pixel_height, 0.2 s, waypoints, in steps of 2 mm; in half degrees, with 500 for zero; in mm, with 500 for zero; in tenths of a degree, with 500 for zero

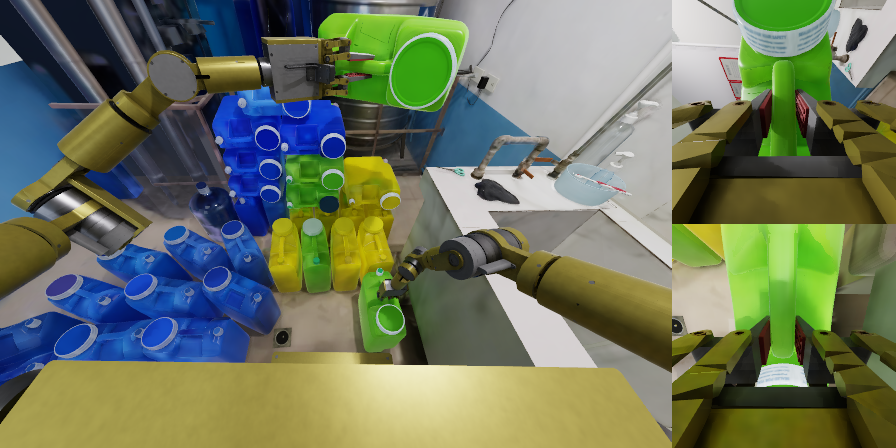R 242 954 393, 0 99 16, 100 -1 5, 22. L 61 117 543, 89 4 46, -2 100 -6, 22. Base. Camera 1316, 1 75 66, 100 -2 0

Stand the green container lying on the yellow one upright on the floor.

R385298180500500500478 L364066600500500500478 B500500500
